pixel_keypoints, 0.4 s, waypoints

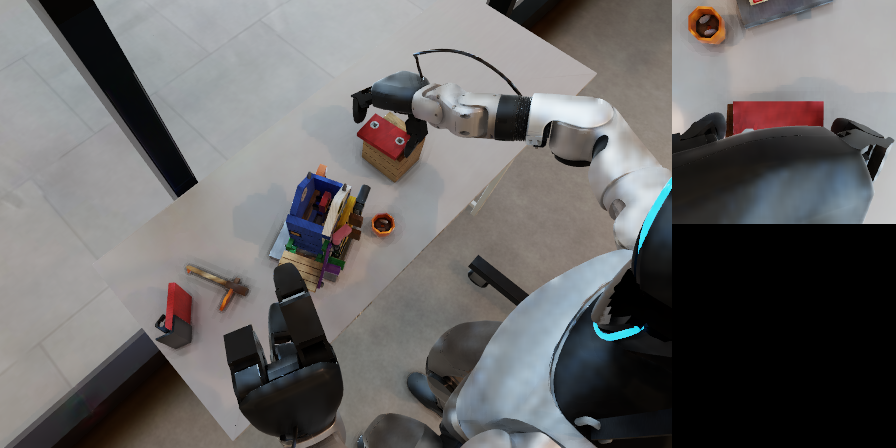R 77 -155 762, -22 63 74, -78 -57 25, 92, tips -25 29 129, -30 134 124, -51 43 53. L -50 66 421, -21 -81 55, 16 -58 -80, 68, tips 22 37 129, 21 112 127, 47 33 51. Camera 719, 0 -41 -91

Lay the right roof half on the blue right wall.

R568279504569393505521347503t500504501i500499500 L470799501452566495446632505t500501500i500500500
